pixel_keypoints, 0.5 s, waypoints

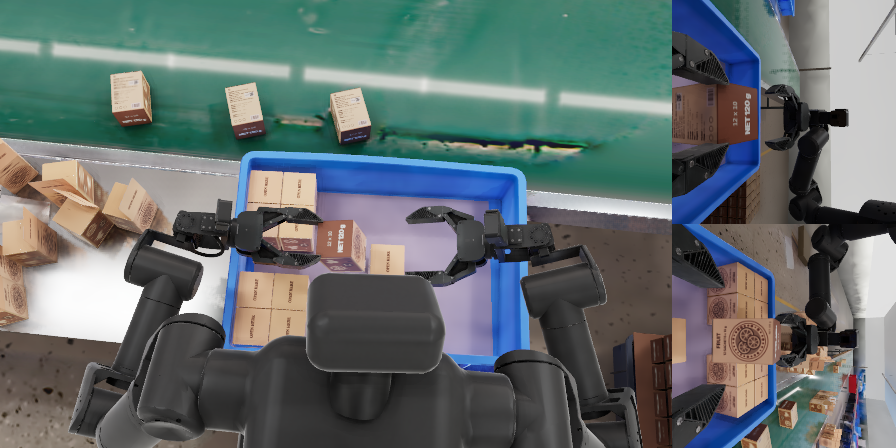R 121 39 1133, -95 6 32, 5 -95 31, 100. L -31 30 1142, 99 9 9, -5 95 -31, 67. Camera 1323, 1 -32 -95

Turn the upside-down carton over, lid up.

R579529527518576528521492527 L421516500482553501484496498
